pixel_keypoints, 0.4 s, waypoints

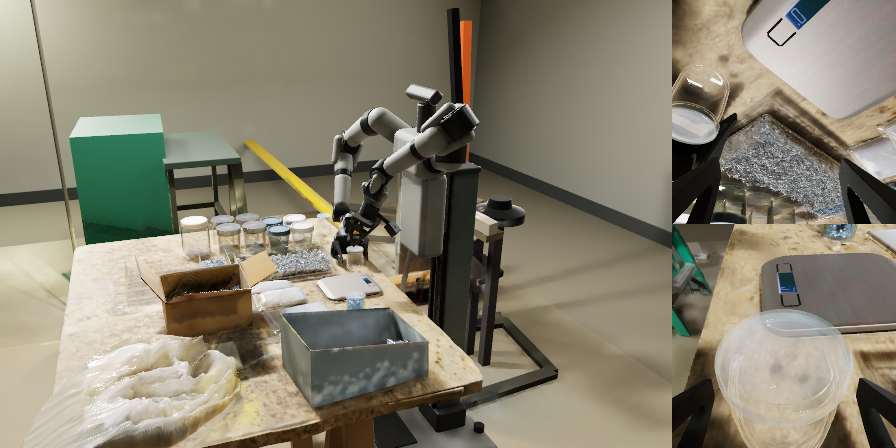R 62 116 2014, 25 61 -75, -96 9 -25, 84. L 70 48 1878, -31 83 46, -43 31 -85, 68. Camera 831, 0 -94 -34

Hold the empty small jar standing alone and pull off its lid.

R509518500534549501503554499 L535473526515525532533513528
